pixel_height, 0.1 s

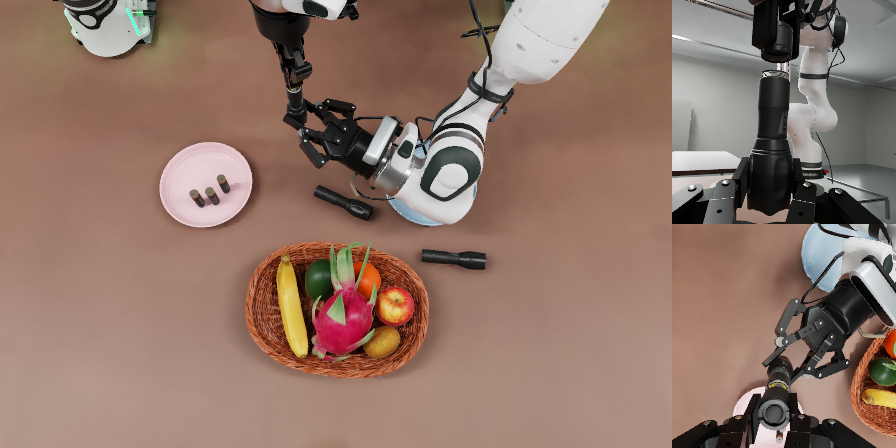R -82 690 492, 0 100 0, 42 0 -91, 27. L -85 807 494, -85 -32 43, 45 -1 89, 38. Camera 1050, -2 94 33, 100 2 0

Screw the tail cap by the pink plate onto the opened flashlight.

R291074356500499500473 L296111243500500500462
